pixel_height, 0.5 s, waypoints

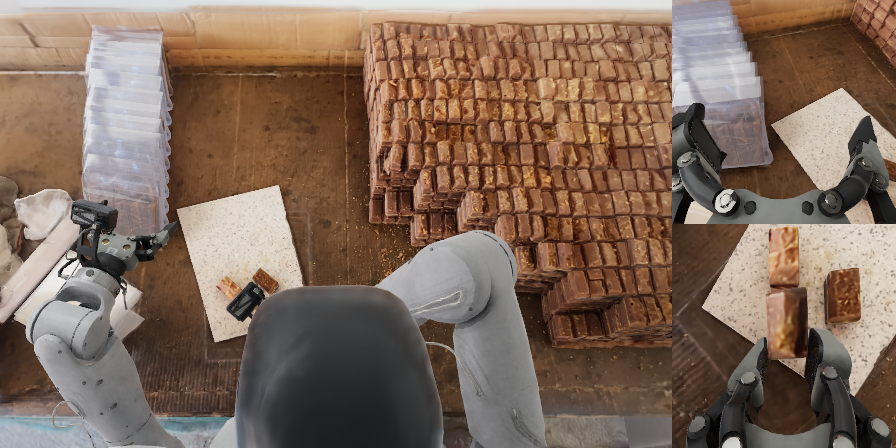R -142 1057 240, -54 71 46, 64 -1 77, 34. L -352 884 391, 25 26 93, 97 0 -26, 121. Camera 1112, 1 92 39, 100 -1 0

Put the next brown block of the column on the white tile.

R263316037499501500484
